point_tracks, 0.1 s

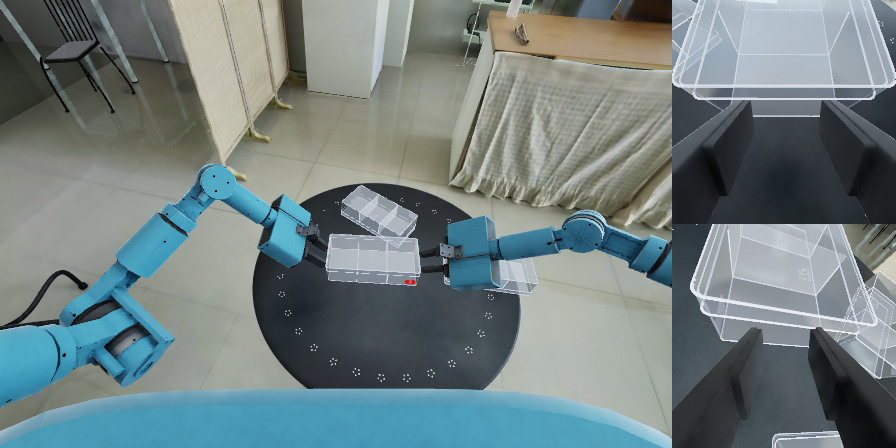R 205 88 737, -68 23 69, 10 -91 41, 30. L -32 73 760, 69 53 49, -9 74 -67, 41. Base. Head 0 50. Camera 730, 0 -66 -75
0: (476.5, 253.3, 0.654)
1: (425.2, 272.5, 0.727)
2: (425.0, 251.9, 0.747)
10: (283.2, 228.0, 0.701)
11: (320.7, 265.2, 0.739)
12: (323.8, 244.5, 0.780)
base: (0.000, 0.000, 0.000)
head: (0.000, 0.871)

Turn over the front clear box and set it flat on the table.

0: (480.9, 259.4, 0.673)
1: (430.4, 277.3, 0.746)
2: (430.1, 257.0, 0.766)
10: (292.2, 234.4, 0.719)
11: (328.5, 270.2, 0.757)
12: (331.1, 249.6, 0.799)
